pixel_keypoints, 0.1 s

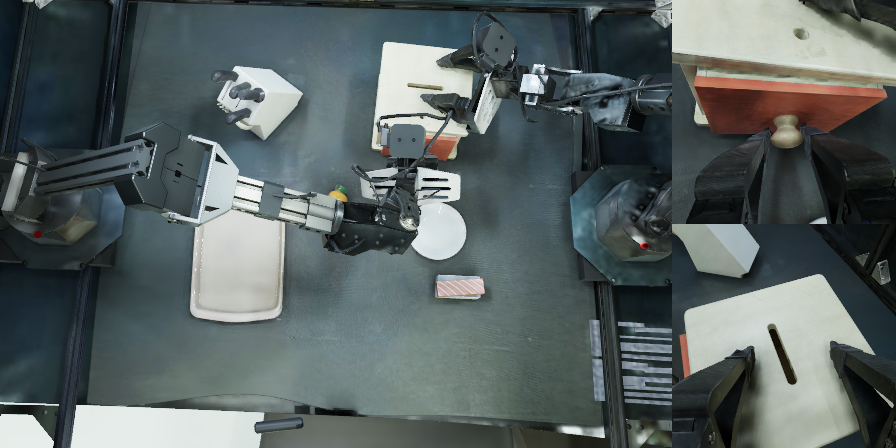R 158 -228 917, -80 -23 55, 41 -88 23, 58. L 136 -111 960, 23 -59 77, 97 4 -25, 19. Camera 951, 1 -25 -97

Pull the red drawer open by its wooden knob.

R671306509592328513609270513 L572462497587402500574402495
